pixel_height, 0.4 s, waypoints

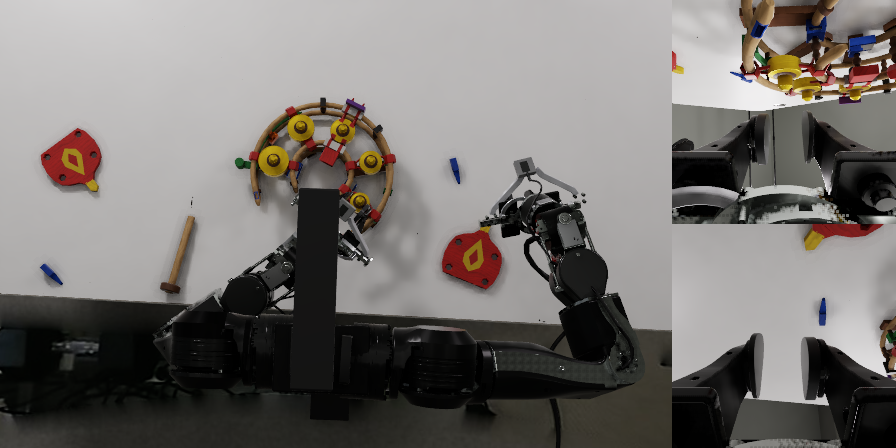R 309 1411 256, -8 89 46, -98 1 -19, 31. L 36 1436 253, 55 51 66, -75 -4 66, 31. Camera 1560, 0 99 15, 100 0 0

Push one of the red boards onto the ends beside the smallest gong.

R516200150500500500501 L355203139501499500501
